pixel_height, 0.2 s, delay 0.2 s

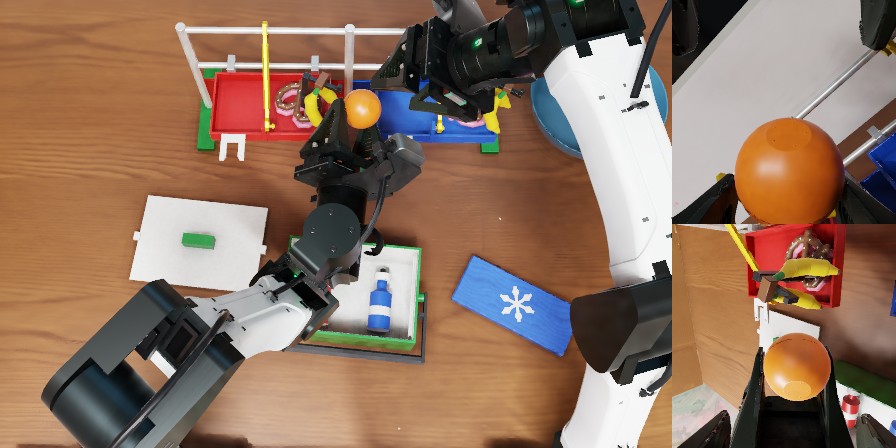R 65 623 374, -67 73 12, 73 68 -4, 57. L 17 681 374, 12 -6 99, 73 69 -4, 45. Camera 901, -1 94 33, 100 1 0

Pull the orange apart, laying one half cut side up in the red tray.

R403095276502500501499 L352115231499502497498
